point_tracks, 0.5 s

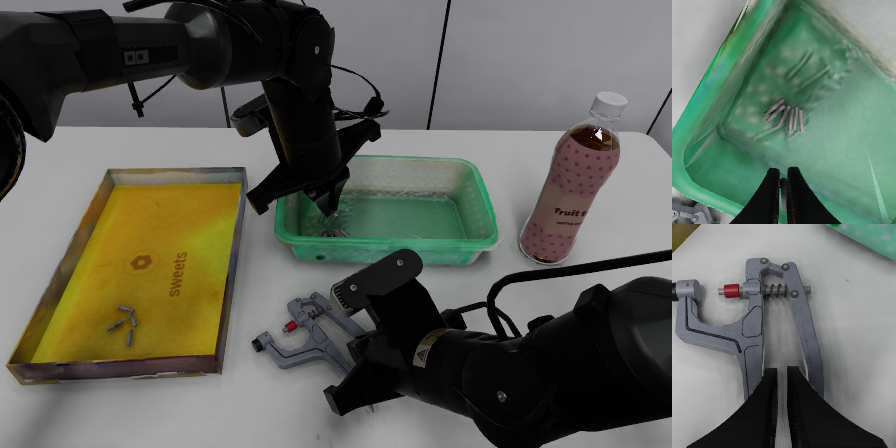R 26 126 464, -41 14 90, 81 -39 43, 4. L -12 -27 548, 14 56 82, 80 -55 23, 3. Camera 445, 1 -73 -68
0: (432.7, 363.8, 0.356)
1: (352.4, 354.2, 0.459)
2: (371.3, 342.2, 0.470)
10: (306.5, 129.5, 0.450)
11: (333.4, 196.8, 0.551)
12: (318.1, 207.0, 0.546)

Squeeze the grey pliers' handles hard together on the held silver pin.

0: (433.5, 370.7, 0.358)
1: (354.8, 357.5, 0.462)
2: (373.3, 346.0, 0.472)
10: (317.2, 150.6, 0.503)
11: (345.0, 201.1, 0.608)
12: (324.8, 217.2, 0.600)
